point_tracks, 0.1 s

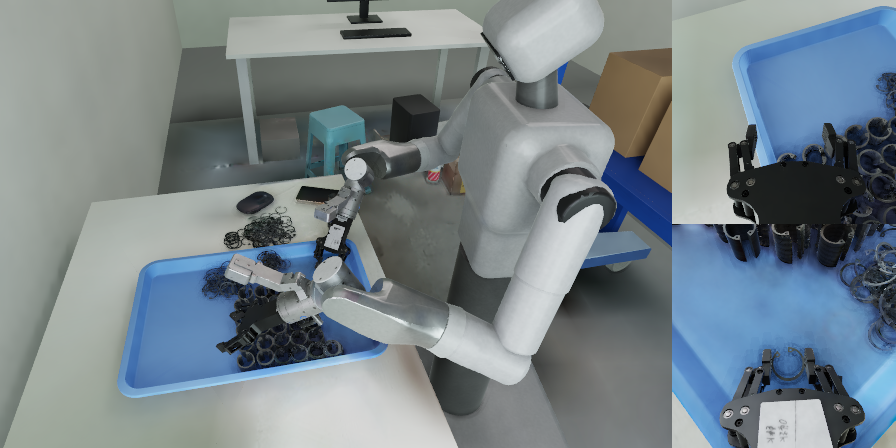R -26 107 1150, -35 94 -5, -87 -30 38, 34. L -201 204 864, -82 39 41, 13 -58 80, 70. Camera 815, 0 -79 -62
0: (342.2, 221.8, 1.156)
1: (335.1, 269.5, 1.140)
2: (316.8, 262.4, 1.160)
10: (279.7, 310.7, 0.815)
11: (238.4, 312.9, 0.901)
12: (223.7, 349.0, 0.828)

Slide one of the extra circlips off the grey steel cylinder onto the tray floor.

0: (342.1, 221.8, 1.156)
1: (334.9, 269.4, 1.140)
2: (317.0, 262.5, 1.160)
